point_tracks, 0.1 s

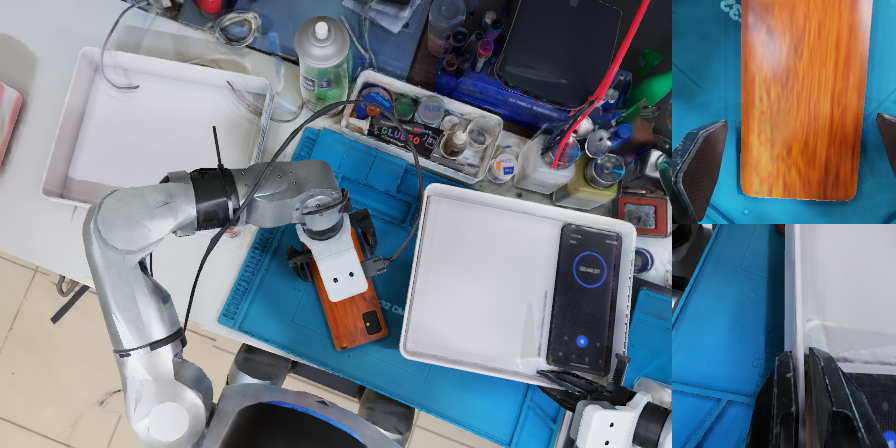R 251 188 651, -70 -23 68, 19 -97 -13, 7. L 3 54 736, 16 52 84, -94 34 -3, 82. Camera 765, 0 -16 -99
0: (654.0, 428.4, 0.569)
1: (541.9, 390.9, 0.652)
2: (547.3, 369.7, 0.649)
10: (322.0, 216.9, 0.636)
11: (303.3, 276.6, 0.735)
12: (373.4, 251.1, 0.738)

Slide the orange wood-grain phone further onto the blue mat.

0: (654.1, 428.3, 0.569)
1: (542.6, 387.9, 0.652)
2: (546.6, 372.4, 0.649)
10: (288.4, 201.8, 0.600)
11: (292.9, 265.0, 0.704)
12: (361.4, 226.9, 0.694)
